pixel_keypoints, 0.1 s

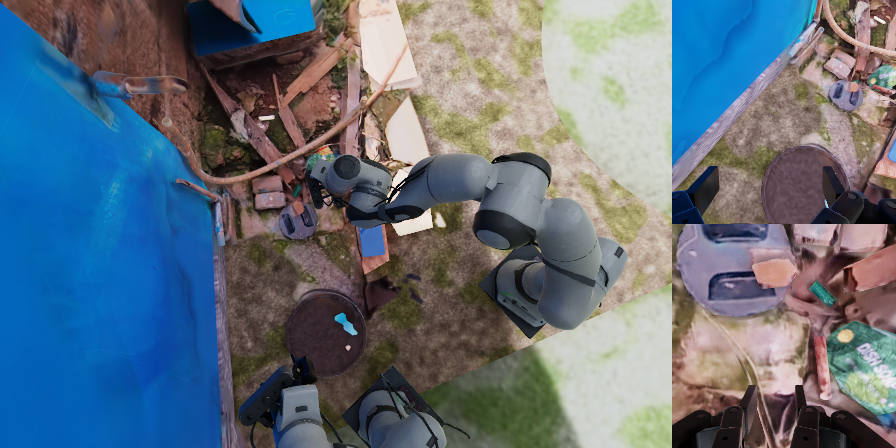R -12 -108 1374, -12 11 99, -28 -96 7, 37. L -128 331 891, -31 -24 92, 73 -68 7, 88. Camera 1429, 0 -13 -99

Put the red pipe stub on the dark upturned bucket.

R499430507497452506492433506
